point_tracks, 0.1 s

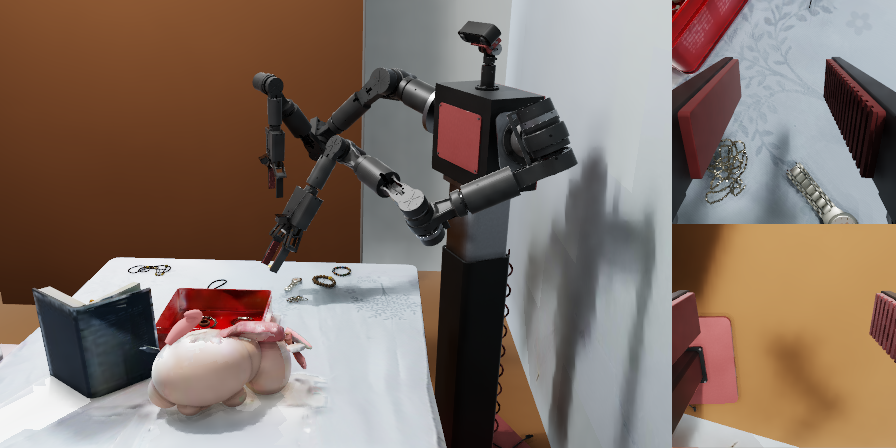R -202 -103 2359, -2 93 37, -34 -35 87, 86. L -174 107 1887, -49 87 6, -49 -32 81, 46. Camera 847, 0 -94 -34
0: (275.4, 158.7, 2.315)
1: (280.0, 198.3, 2.313)
2: (271.7, 188.4, 2.405)
10: (292.5, 224.7, 1.880)
11: (266.0, 259.2, 1.914)
12: (276.1, 268.4, 1.860)

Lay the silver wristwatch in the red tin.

0: (275.4, 158.7, 2.315)
1: (280.0, 198.3, 2.313)
2: (271.8, 188.4, 2.405)
10: (304.6, 214.8, 1.945)
11: (279.9, 251.0, 1.967)
12: (294.7, 258.4, 1.919)
